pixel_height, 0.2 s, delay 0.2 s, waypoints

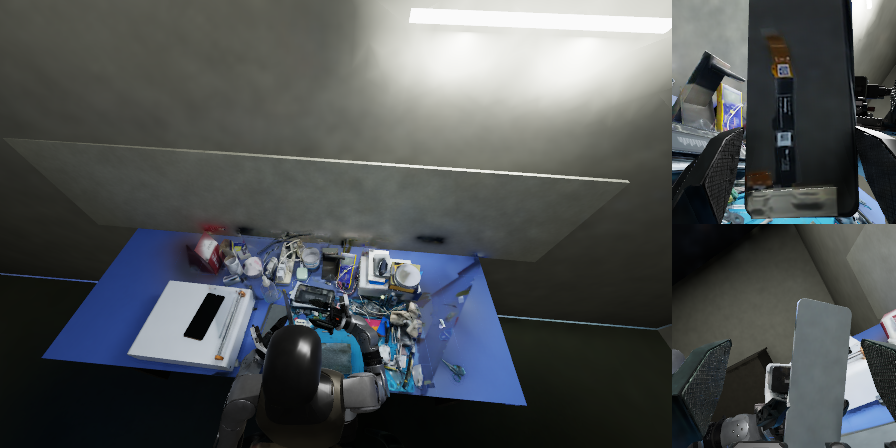R -63 805 303, -89 -44 14, -9 47 88, 82. L -145 875 287, 67 -34 66, 43 -54 -72, 69. Camera 1024, 1 77 64, 100 -2 0

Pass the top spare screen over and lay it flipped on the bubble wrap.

R312311220499499501501 L297317200522523461487
